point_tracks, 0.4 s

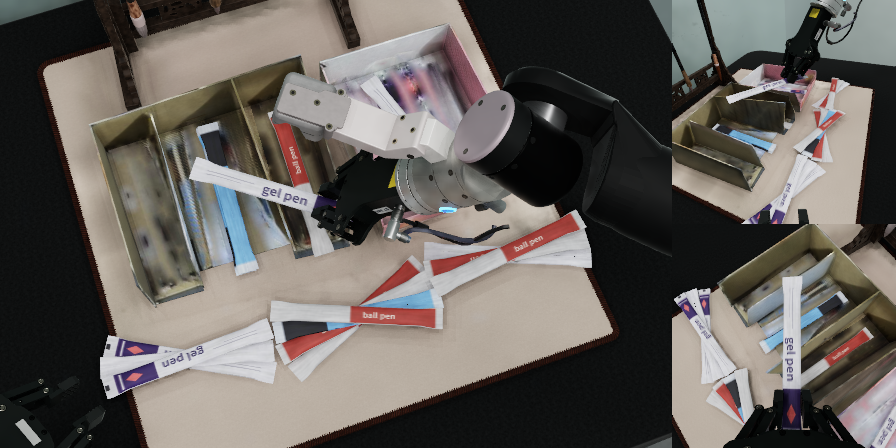R -9 -19 909, -55 13 83, 30 -89 34, 17. L -224 157 848, 64 -42 64, 69 68 -25, 28. Camera 1000, 0 -33 -95
0: (404.9, 182.2, 0.810)
1: (320.6, 221.1, 0.902)
2: (332.6, 185.9, 0.915)
10: (-43.7, 485.1, 0.772)
11: (96.6, 423.8, 0.842)
12: (62.3, 383.8, 0.854)

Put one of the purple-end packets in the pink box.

0: (436.5, 173.8, 0.820)
1: (350.8, 196.8, 0.917)
2: (366.5, 168.5, 0.927)
10: (-43.9, 484.8, 0.771)
11: (96.4, 423.5, 0.842)
12: (62.2, 383.6, 0.854)
